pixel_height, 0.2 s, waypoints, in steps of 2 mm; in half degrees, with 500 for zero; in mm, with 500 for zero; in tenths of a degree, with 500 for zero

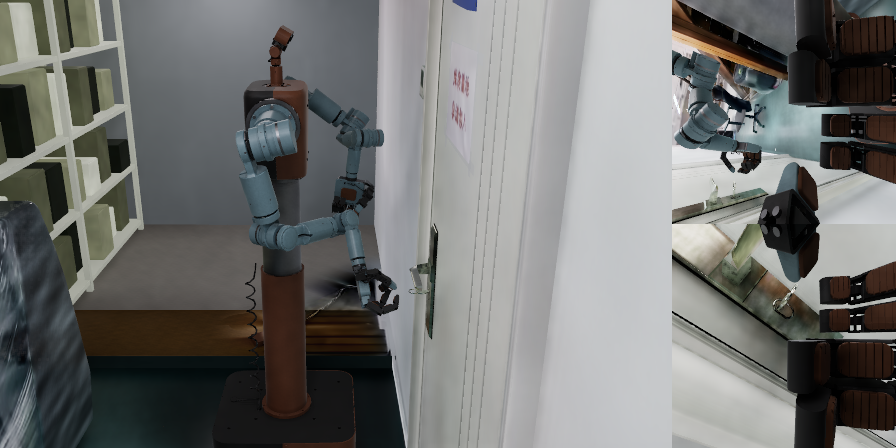R 181 837 1690, 98 -16 -8, -15 -97 18, 19, tips -74 -79 103, -72 -106 108, -50 -118 107, -14 -82 61, 5 -92 52. L 64 760 2169, -9 20 -98, -45 87 22, 21, tips -72 82 100, -70 110 105, -48 123 107, -12 82 61, 8 92 54. Base. Camera 1792, 0 34 94, 100 0 0

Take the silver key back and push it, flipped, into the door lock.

done
